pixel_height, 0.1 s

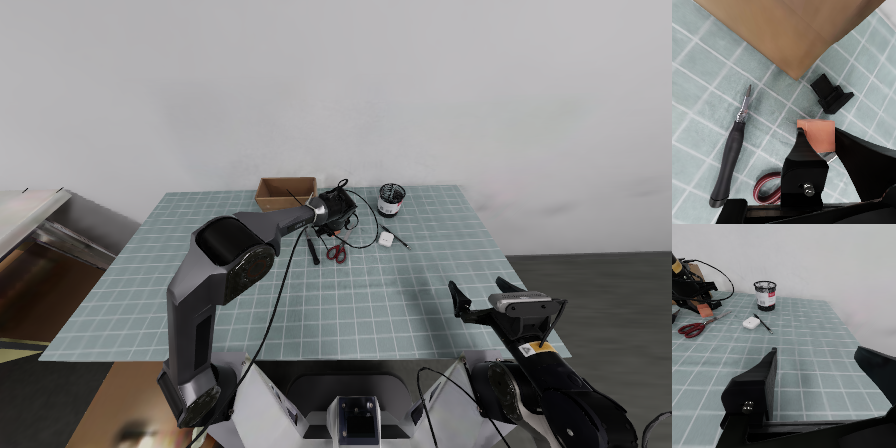R 316 438 157, -2 37 93, 100 -8 5, 100. L -16 535 396, -10 93 36, 80 -14 58, 36. Camera 564, -1 79 61, 100 2 0

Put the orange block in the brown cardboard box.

R477285125 L334226036500500500464
